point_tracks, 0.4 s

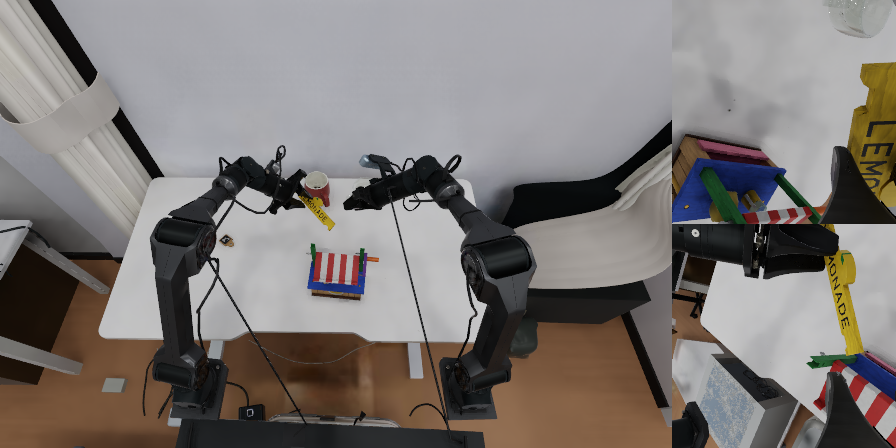R 42 -48 919, -72 27 64, 67 1 74, 31. L -88 -70 1035, 62 23 75, 63 -72 -30, 25. Camera 1090, -1 -52 -85
0: (391.7, 189.1, 0.842)
1: (346.2, 204.5, 0.900)
2: (359.1, 205.4, 0.938)
10: (273.2, 186.4, 0.945)
11: (309.9, 193.5, 1.028)
12: (300.3, 205.2, 1.042)

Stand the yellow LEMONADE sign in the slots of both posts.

0: (391.8, 189.1, 0.842)
1: (346.3, 204.4, 0.900)
2: (359.1, 205.3, 0.938)
10: (283.3, 179.8, 0.902)
11: (321.3, 191.1, 0.979)
12: (316.6, 195.8, 0.988)
